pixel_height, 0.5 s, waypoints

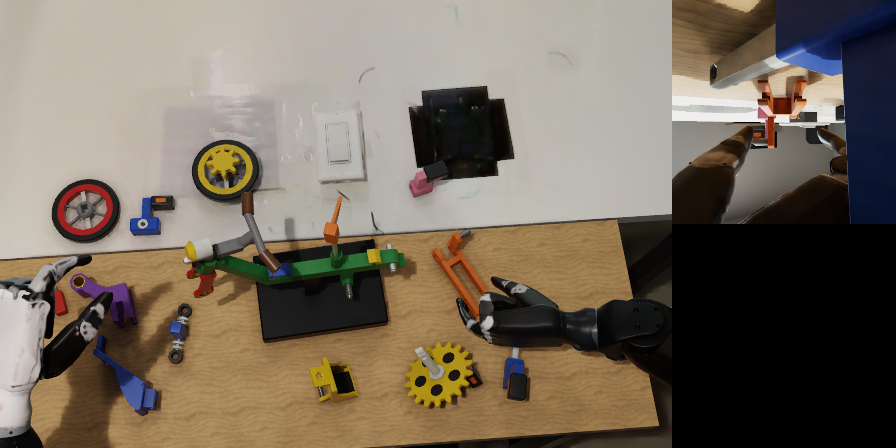R 192 1078 312, -46 48 75, -85 0 -53, 49, tips 16 81 171, 14 143 190, 6 91 124, -8 97 116, -31 110 118. L -245 816 248, 68 25 69, -28 -78 55, 38, tips -12 92 164, -12 152 170, -3 110 116, 11 112 111, 35 114 109. Camera 1118, 0 94 35, 100 0 0

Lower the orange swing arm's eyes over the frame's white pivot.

R481296030499500501507t500500500i500500500 L095280301500500500506t500500500i500499500
